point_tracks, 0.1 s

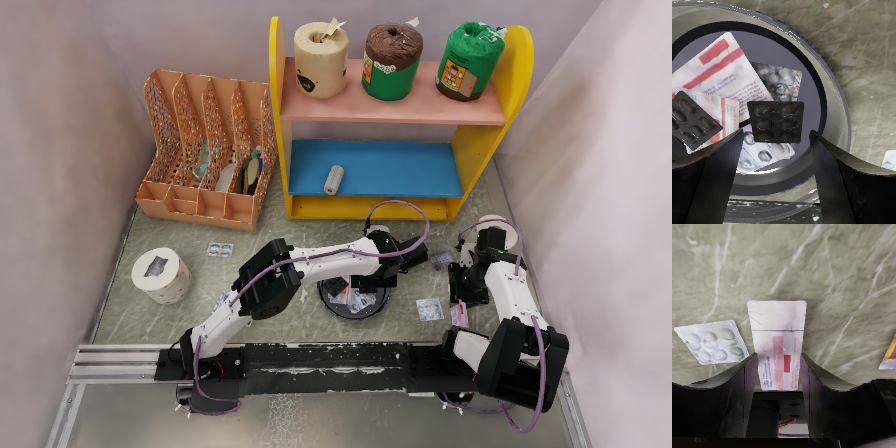R 324 205 958, -5 36 93, 100 7 3, 39. L 88 151 968, -8 13 99, 100 1 8, 62. Camera 944, 4 -52 -85
0: (477.9, 293.4, 0.846)
1: (448.0, 301.2, 0.957)
2: (470.2, 302.7, 0.959)
10: (377.9, 282.1, 0.850)
11: (384.1, 280.6, 0.972)
12: (353.6, 280.8, 0.965)

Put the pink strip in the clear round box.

0: (474.4, 288.8, 0.830)
1: (447.4, 297.4, 0.942)
2: (465.9, 299.8, 0.941)
10: (374.9, 276.9, 0.825)
11: (382.1, 275.9, 0.947)
12: (350.7, 275.9, 0.941)
